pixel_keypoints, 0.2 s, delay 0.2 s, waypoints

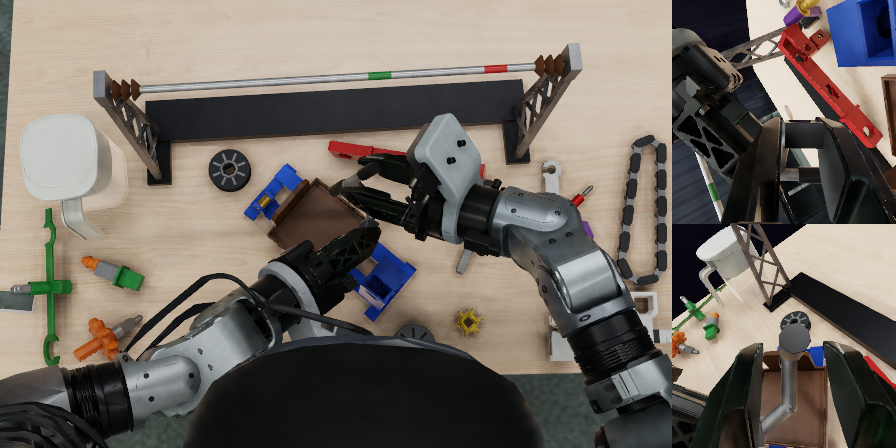R 23 -42 696, -86 -29 41, 48 -72 51, 32. L 26 13 704, 68 -48 56, -51 24 82, 18. Camera 821, 0 -18 -98

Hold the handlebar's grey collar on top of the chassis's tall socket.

R647480495519434506529411482 L435624501522524490534517511
